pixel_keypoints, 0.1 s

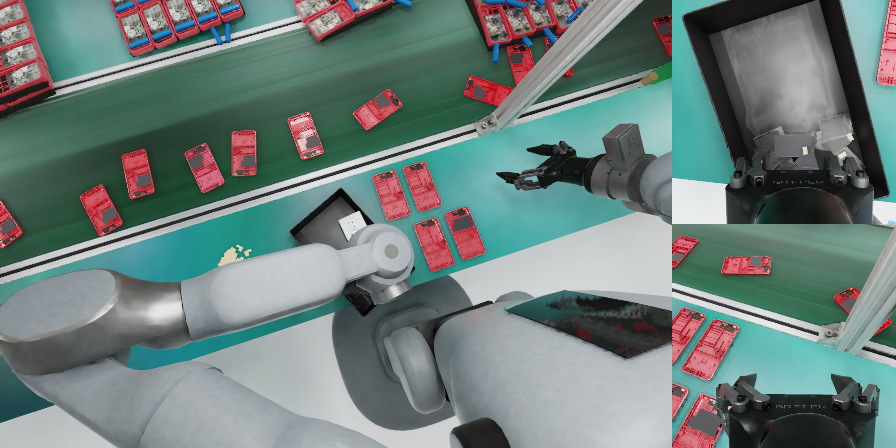R 388 -137 733, -35 -29 89, 79 -60 12, 90. L 59 108 760, 0 19 98, 91 -41 7, 55. Camera 805, 0 -19 -98

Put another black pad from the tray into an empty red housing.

R728418500656429499695385500 L532565507542558506511581505
